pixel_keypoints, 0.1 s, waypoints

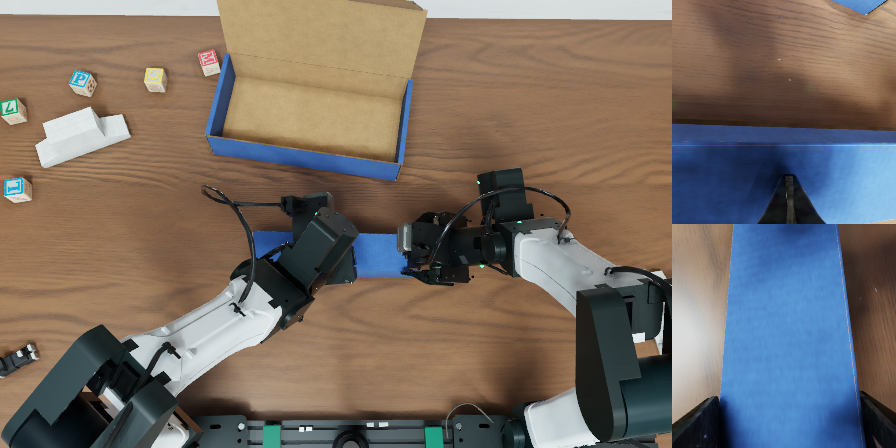R 115 45 885, -72 11 69, 0 -99 16, 62. L -1 37 867, 29 -21 93, 94 -12 -32, 0. Camera 903, 2 -32 -95

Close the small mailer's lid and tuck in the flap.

R639533505574581503572509505 L473574512503543512491545511
